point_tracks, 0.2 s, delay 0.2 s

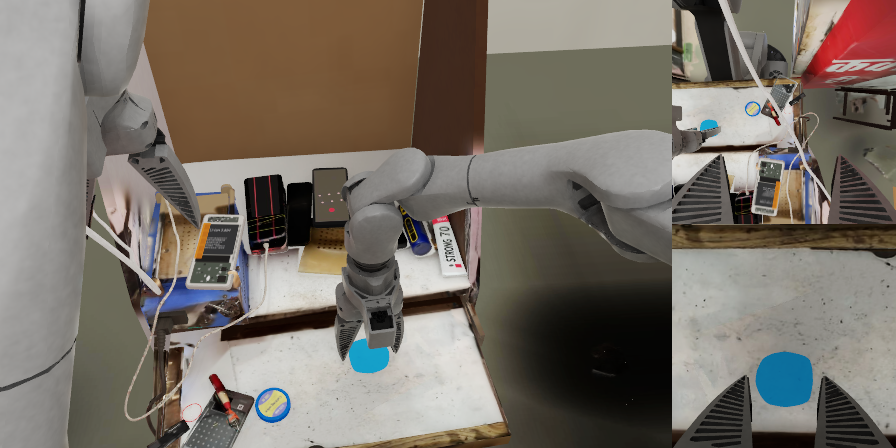R 56 212 1015, 3 68 73, -99 13 -8, 79. L -230 0 700, 5 70 71, -99 10 -3, 119. Camera 906, -2 -69 -73
0: (369.7, 307.3, 0.928)
1: (397.1, 344.1, 1.019)
2: (339.9, 352.3, 1.011)
10: (107.5, 142.4, 0.614)
11: (81.2, 230.0, 0.698)
12: (199.9, 217.6, 0.702)

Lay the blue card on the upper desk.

0: (369.9, 311.2, 0.933)
1: (397.6, 347.2, 1.025)
2: (340.3, 356.0, 1.016)
